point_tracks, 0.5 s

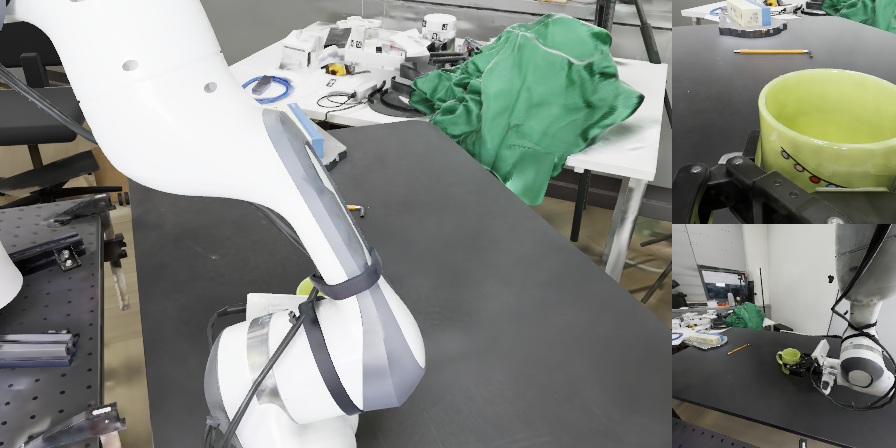R -6 113 826, 7 -35 94, 100 3 -6, 88. Camera 585, 0 -85 -53
0: (322.7, 362.3, 0.713)
1: (289.6, 309.8, 0.829)
2: (372.8, 313.2, 0.822)

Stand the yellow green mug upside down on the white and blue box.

0: (322.8, 362.3, 0.713)
1: (306.2, 310.6, 0.828)
2: (356.2, 312.6, 0.823)
